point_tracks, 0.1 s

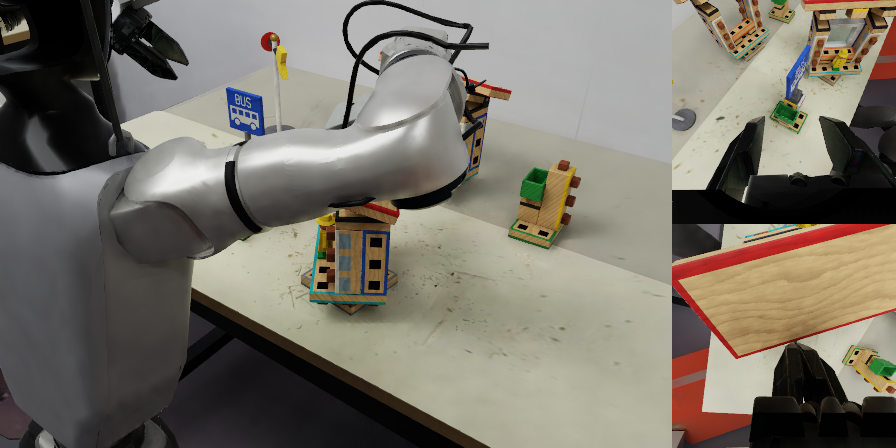R 80 -36 692, 2 72 70, 28 -67 68, 0. L -221 -219 851, 75 57 32, -9 57 -81, 49. Camera 541, 0 -83 -55
0: (414.8, 100.9, 0.609)
1: (405.6, 198.0, 0.685)
2: (409.2, 186.7, 0.699)
10: (100.0, 6.5, 0.812)
11: (168.6, 75.4, 0.823)
12: (183.3, 57.2, 0.879)

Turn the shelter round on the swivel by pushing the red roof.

0: (377.6, 109.5, 0.596)
1: (370.4, 209.2, 0.671)
2: (374.6, 197.8, 0.685)
10: (100.0, 6.6, 0.812)
11: (168.5, 75.5, 0.823)
12: (183.4, 57.1, 0.879)
